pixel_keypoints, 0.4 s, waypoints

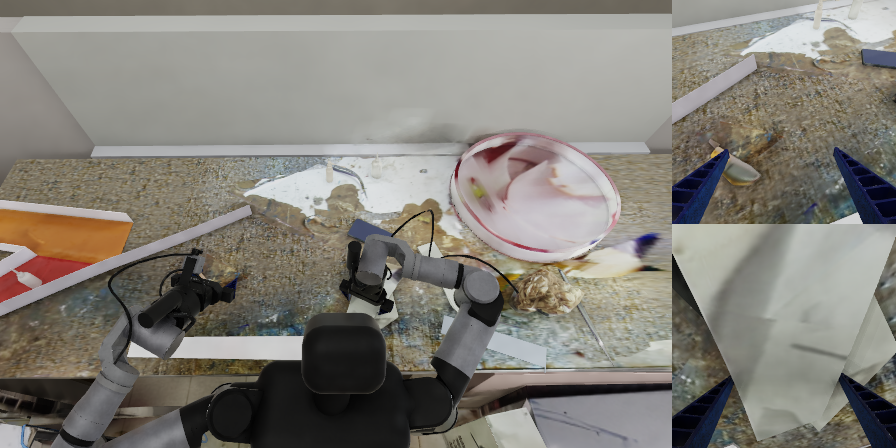R 90 258 1177, -1 55 84, 90 37 -24, 103. L -327 142 1026, 22 -33 92, 96 23 -15, 103. Camera 1160, 0 -55 -84

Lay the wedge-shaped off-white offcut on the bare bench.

R531596505518612500539627510
